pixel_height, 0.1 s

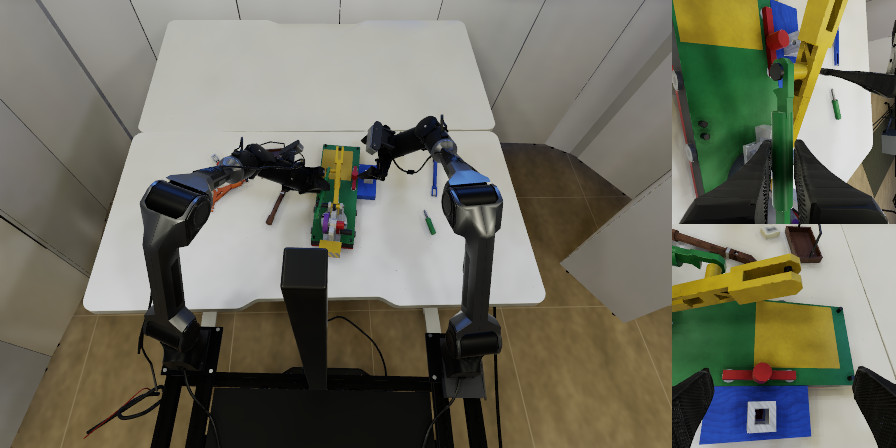R 97 845 696, -67 71 22, 10 -21 97, 99. L -17 842 595, 72 67 15, 69 -71 -15, 14. Camera 968, 2 87 50, 100 -2 0

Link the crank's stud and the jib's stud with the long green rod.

R364158123500500500501 L324188131518501497487
